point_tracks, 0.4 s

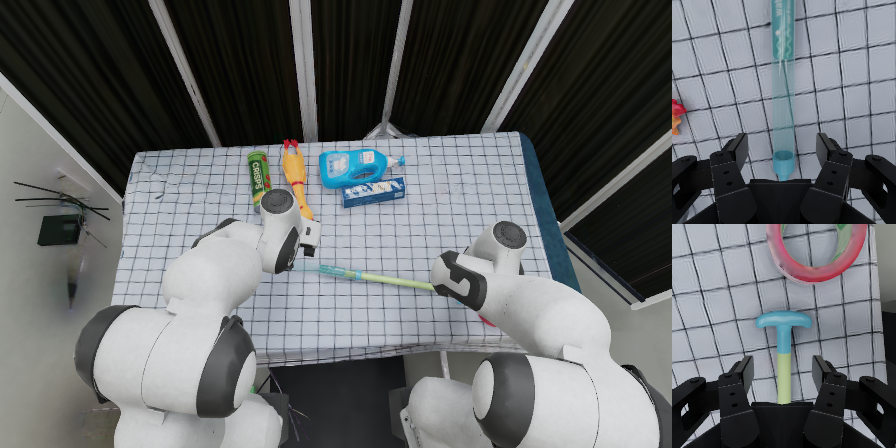R 354 157 1101, -1 41 91, -15 90 -41, 52. L -126 87 1131, -1 42 91, -16 90 -41, 60. Camera 1182, 1 -41 -91
0: (476.3, 266.3, 0.992)
1: (462.4, 267.7, 1.116)
2: (461.8, 292.2, 1.087)
10: (287.8, 238.1, 1.022)
11: (289.3, 267.2, 1.114)
12: (295.0, 241.3, 1.147)

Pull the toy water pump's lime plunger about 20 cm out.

done
